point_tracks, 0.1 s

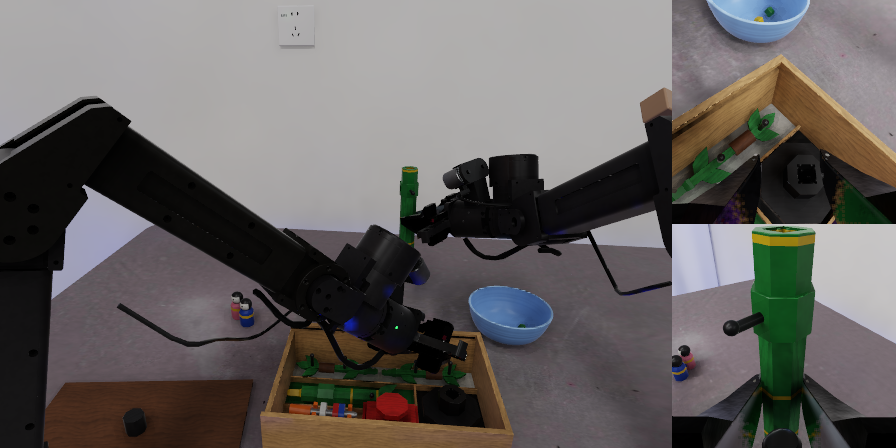R 123 -7 757, -73 -1 69, 66 -28 70, 24. L 128 168 603, 64 46 62, 66 8 -75, 36. Camera 478, 0 -93 -38
0: (479.4, 219.7, 0.675)
1: (403.4, 223.3, 0.742)
2: (418.0, 216.1, 0.772)
10: (379.8, 322.2, 0.529)
11: (451.2, 358.3, 0.582)
12: (416.5, 345.8, 0.624)

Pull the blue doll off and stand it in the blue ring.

0: (479.5, 219.5, 0.675)
1: (405.2, 222.3, 0.745)
2: (416.4, 216.8, 0.769)
10: (348.9, 295.3, 0.557)
11: (414.3, 330.3, 0.619)
12: (382.3, 320.9, 0.656)
